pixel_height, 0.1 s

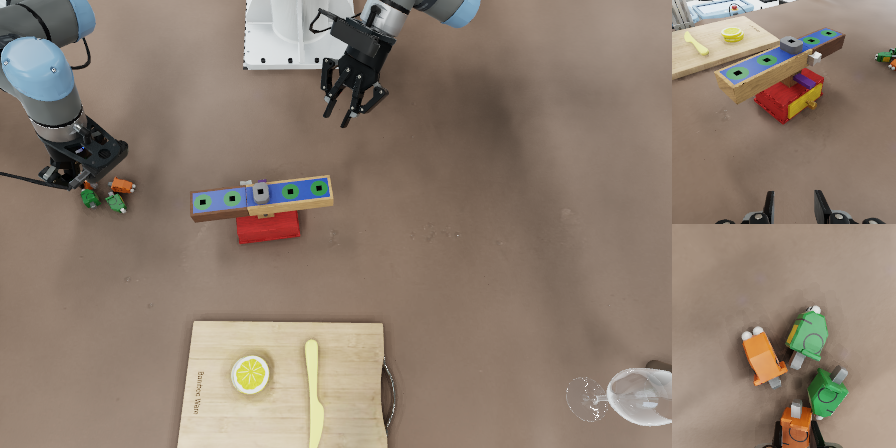R -459 781 426, -24 97 -3, -50 -15 -85, 26. L 29 715 533, -39 73 -56, -82 0 57, 38. Camera 803, 4 92 39, 100 -4 0

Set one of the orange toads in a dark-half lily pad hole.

R083177025500500500474 L337117088500500500499
